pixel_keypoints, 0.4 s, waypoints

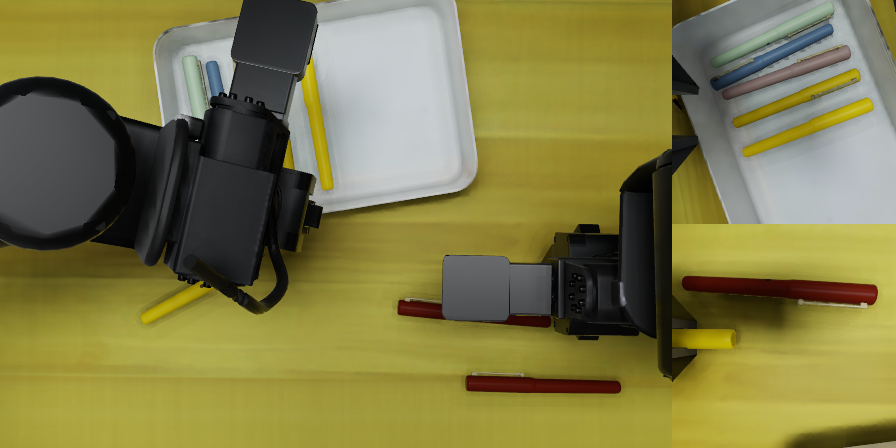R 203 48 679, 2 2 100, 1 -100 2, 13. L -56 -12 613, 3 3 100, 98 21 -3, 32. Camera 698, -2 -2 -100

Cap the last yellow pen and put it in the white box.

R767591500722595500722563500 L337566540398588532346528532
